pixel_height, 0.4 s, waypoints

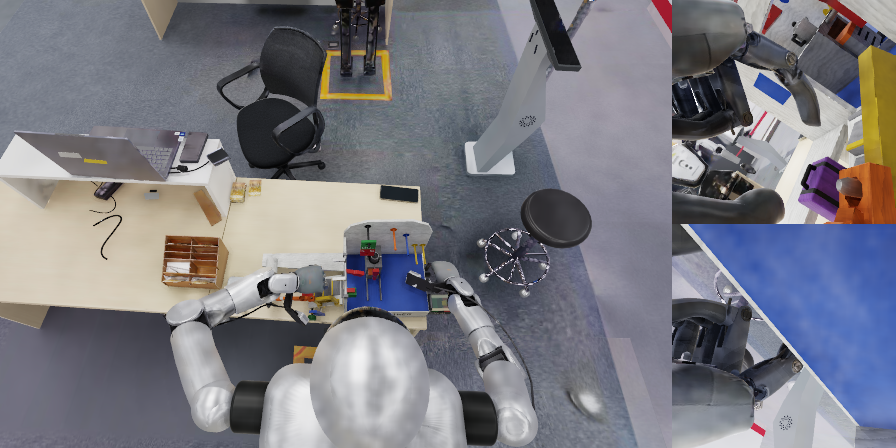R 321 1294 478, -18 98 3, 1 -3 100, 31, tips 46 123 106, 42 161 117, 15 109 55, -1 115 59, -24 114 57. L -84 1182 410, 6 83 55, -100 5 3, 47, tips 44 -115 100, 45 -160 130, 17 -105 64, 1 -110 63, -23 -110 63. Camera 1316, -1 88 47, 100 1 0

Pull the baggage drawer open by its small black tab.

R427275021501500500488t499504496i499494500r500500500 L316284134500500500502t500499499i500501500
